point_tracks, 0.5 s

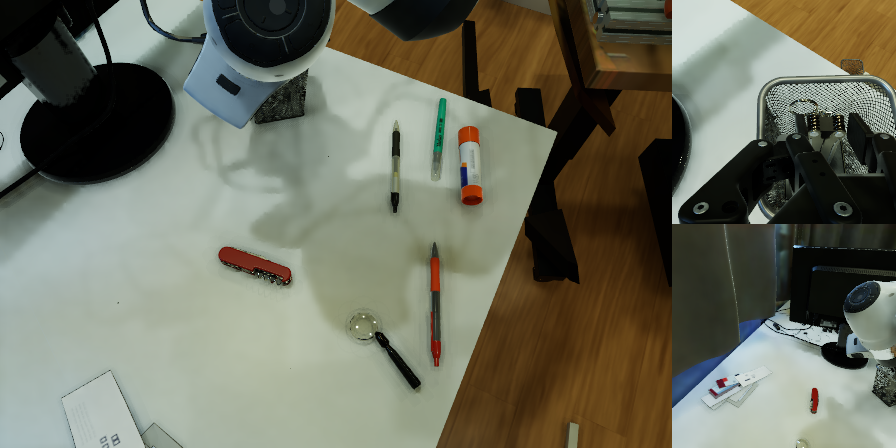R -87 -226 614, -15 -29 95, 98 -18 10, 36. Camera 544, 0 -46 -89
0: (267.0, 34.6, 0.500)
1: (242.6, 44.6, 0.611)
2: (287.9, 38.0, 0.617)

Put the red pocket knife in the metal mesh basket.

0: (258.6, 7.5, 0.461)
1: (238.9, 26.9, 0.574)
2: (288.2, 21.8, 0.578)
